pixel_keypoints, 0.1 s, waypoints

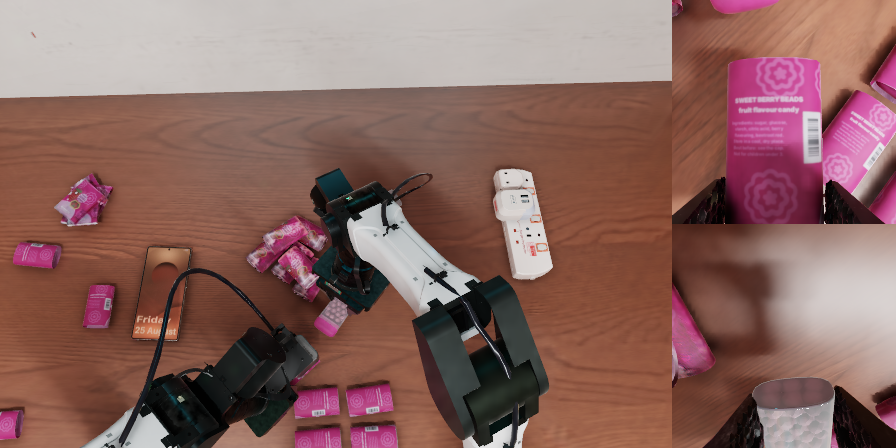R 11 122 883, -14 58 80, 81 54 -25, 34. L -83 228 824, 36 10 93, 66 67 -33, 42. Camera 920, 0 -42 -91

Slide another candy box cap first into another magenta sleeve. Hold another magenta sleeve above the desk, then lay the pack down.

R511570484486613487510644485 L399756504452746509426707503
